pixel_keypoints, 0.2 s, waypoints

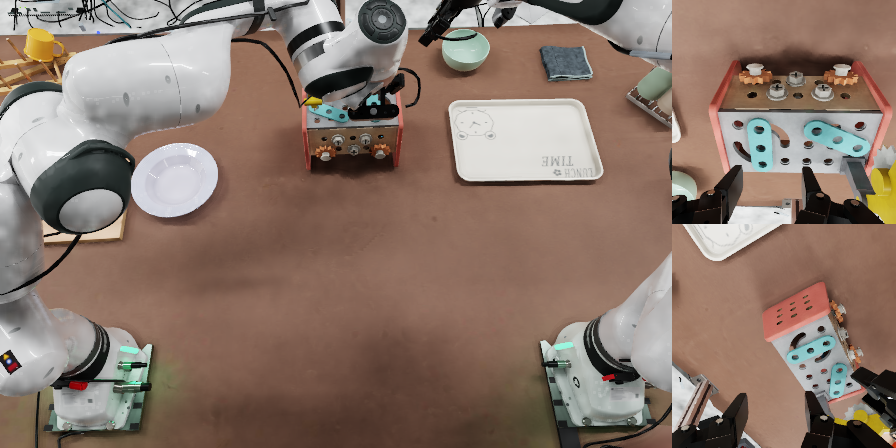R 192 -395 955, -35 27 90, -42 82 -40, 52. L 66 -279 1006, 0 3 100, -100 3 0, 52. Camera 1049, -2 -44 -90

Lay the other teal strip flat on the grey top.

R627153500599196501586233499 L533279495511310496547308496
